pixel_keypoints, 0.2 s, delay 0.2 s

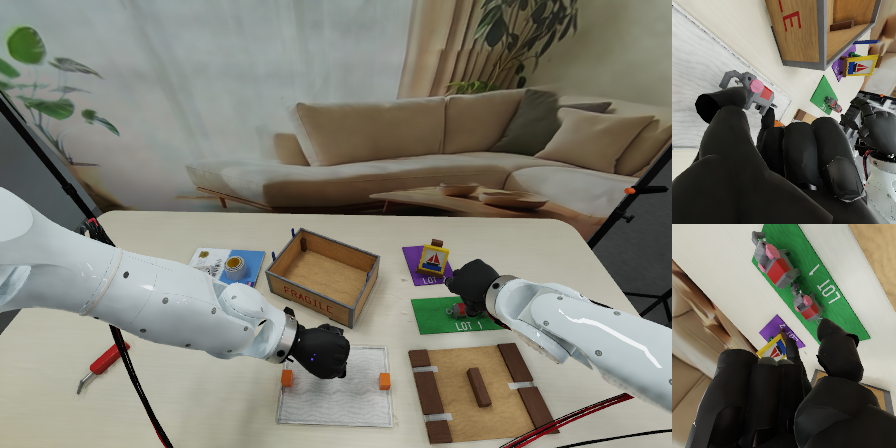R 298 169 694, 0 67 74, 12 73 -67, 40, tips -12 -128 195, -10 -176 193, -20 -127 109, -5 -129 101, 11 -125 93. L -17 268 630, 4 50 87, 100 -1 -4, 24, tips -22 119 190, -25 154 184, -33 122 110, -15 126 104, -3 128 97. Camera 704, -1 -72 -70

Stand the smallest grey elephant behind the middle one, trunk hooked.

R652585412618601434636643438t501499500m500500500r500500500l500500500 L487695448508695460493691470t500500500i500500500m500500500
